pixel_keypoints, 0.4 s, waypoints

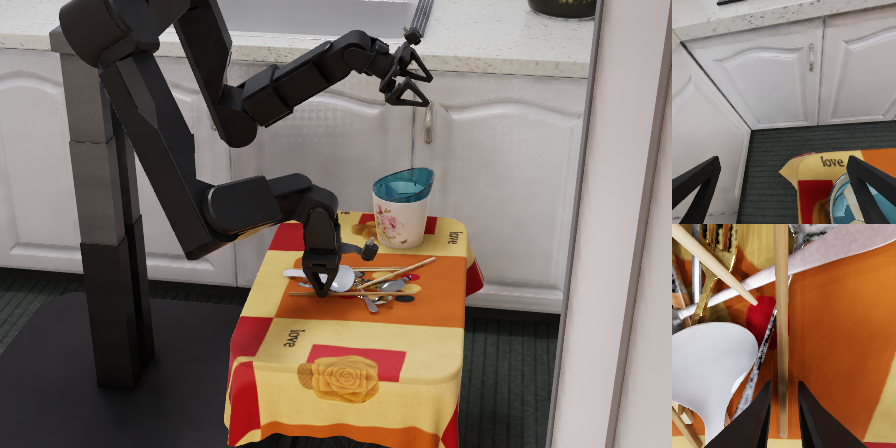R -25 125 2015, 1 89 45, -11 45 -89, 20. L 187 -281 2187, 86 47 21, -14 60 -79, 99. Base. Camera 1052, 0 -89 -46

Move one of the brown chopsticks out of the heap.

R486519501488594499487608502 L540257500587322500591279500 B500500500
